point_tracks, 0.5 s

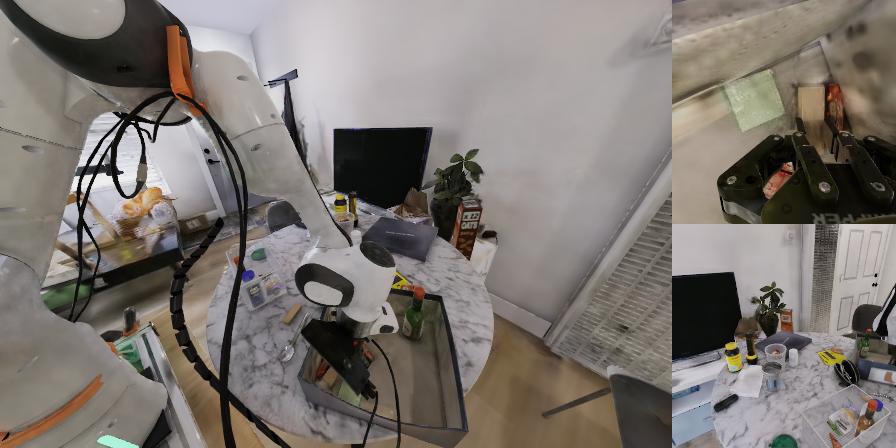R 6 353 499, -20 88 43, -75 -42 52, 26. Camera 567, -8 -88 -47
0: (349.2, 333.4, 0.447)
1: (345.4, 371.2, 0.487)
2: (331.8, 357.1, 0.510)

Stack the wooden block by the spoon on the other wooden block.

0: (348.4, 331.9, 0.446)
1: (340.4, 365.8, 0.492)
2: (334.4, 359.6, 0.502)
